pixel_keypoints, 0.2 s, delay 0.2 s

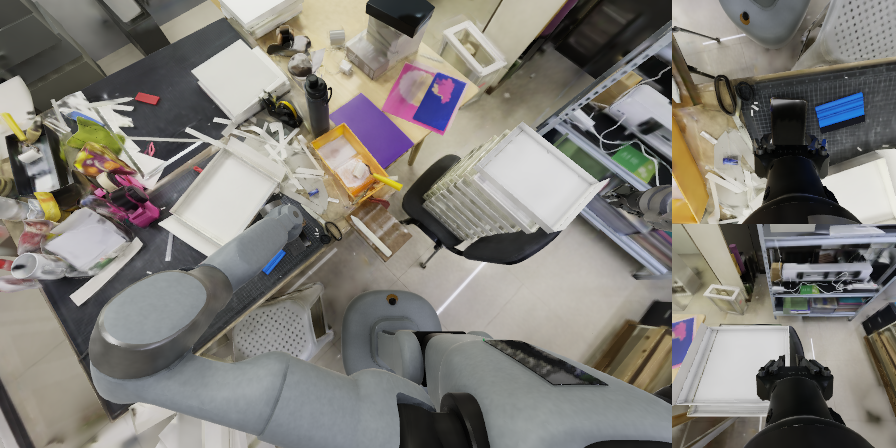R 788 -73 690, 40 -13 91, 67 72 -19, 24. L -169 22 885, -11 8 99, -85 52 -13, 79. Camera 872, 0 -25 -97

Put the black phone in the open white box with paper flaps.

R801465500762453501778473499 L447496457444507466458495460
